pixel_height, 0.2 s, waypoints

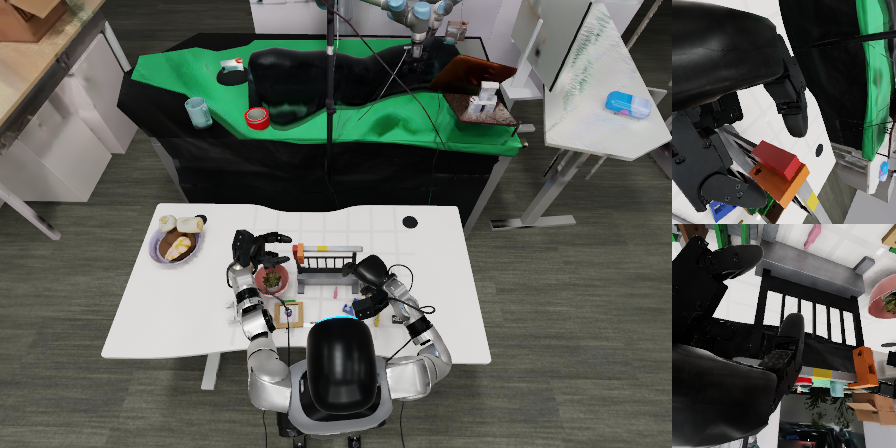R 46 971 461, -35 93 12, -72 -35 60, 54, tips -10 56 129, -3 120 127, -44 50 62. L -151 915 547, 100 -1 -1, -1 -7 -100, 54, tips -17 -54 127, -18 -119 126, -52 -47 58. Camera 1138, -1 82 57, 100 1 0

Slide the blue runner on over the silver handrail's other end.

R353296112495488480497t500500500i500500500 L287248223501501501506t500499500i500501500
